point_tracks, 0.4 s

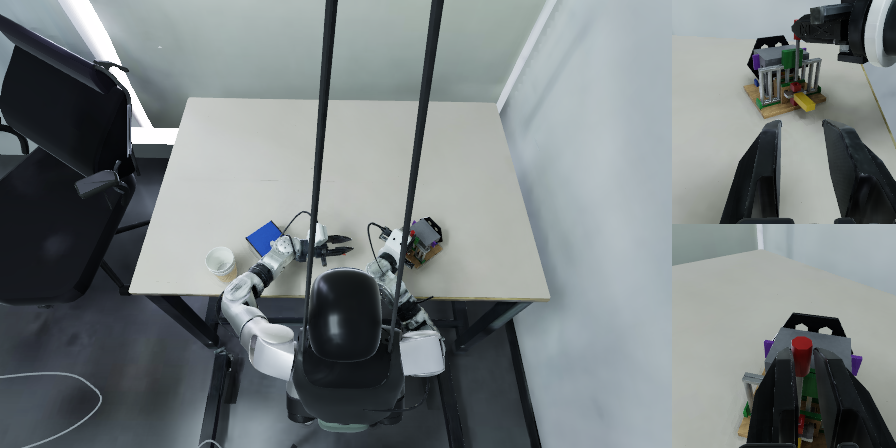R 198 32 1034, 64 -56 53, 76 56 -33, 10. L 34 55 1037, 98 -8 19, 17 84 -51, 23. Camera 1019, 2 -51 -86
0: (384.6, 263.7, 0.971)
1: (405.7, 232.9, 1.039)
2: (415.0, 239.3, 1.029)
10: (304.0, 248.8, 1.014)
11: (350.1, 251.7, 1.026)
12: (347.1, 237.7, 1.048)

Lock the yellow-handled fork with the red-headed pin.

0: (383.9, 264.5, 0.980)
1: (406.5, 235.7, 1.048)
2: (412.6, 240.0, 1.041)
10: (304.0, 248.9, 1.014)
11: (350.1, 251.8, 1.026)
12: (347.1, 237.6, 1.048)
